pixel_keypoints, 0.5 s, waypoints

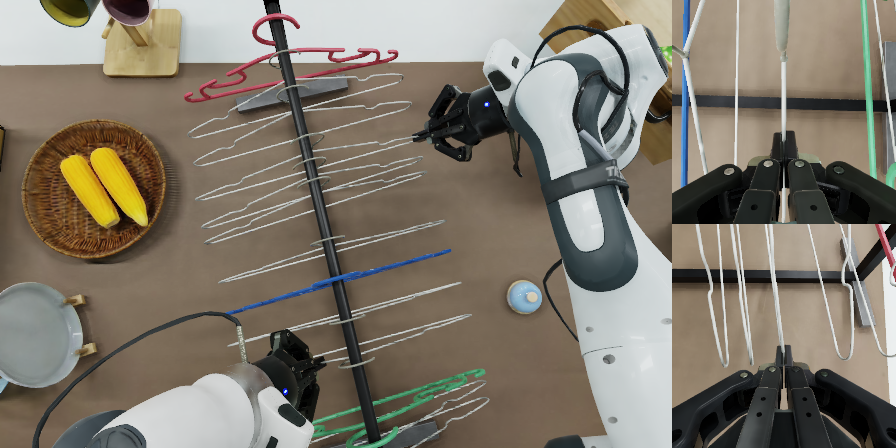R 149 -152 750, -65 14 74, -16 -99 5, 4. L -30 209 642, 42 4 91, 26 95 -16, 3. Camera 874, 0 -16 -99

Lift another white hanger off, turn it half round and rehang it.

R645334496586379496583364497 L437743503483717502480697501
